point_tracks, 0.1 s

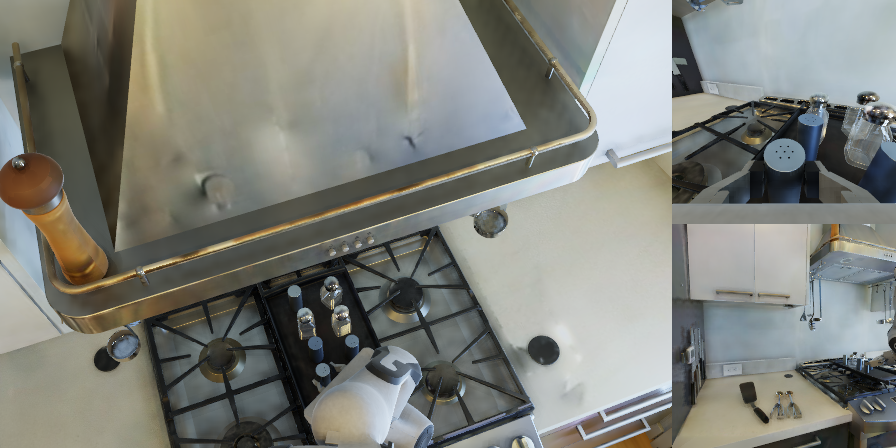R -22 326 1493, -66 -29 69, 68 -62 39, 30. Camera 1566, -1 -53 -85
0: (364.0, 401.0, 1.410)
1: (317.7, 383.3, 1.483)
2: (333.5, 367.0, 1.503)

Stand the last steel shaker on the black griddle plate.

0: (364.4, 402.2, 1.412)
1: (319.3, 383.1, 1.487)
2: (333.7, 368.5, 1.504)
